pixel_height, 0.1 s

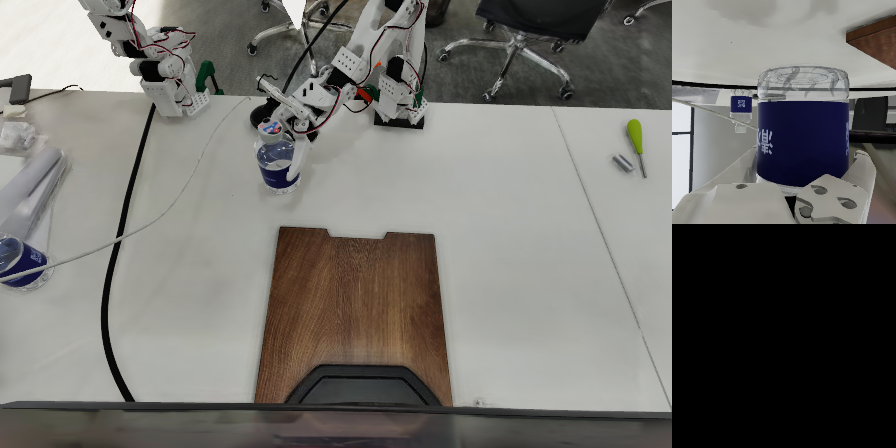R -105 374 342, -73 34 -59, 64 1 -77, 63. Camera 481, 0 86 52, 100 0 0

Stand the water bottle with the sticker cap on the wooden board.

R271174120497489503472
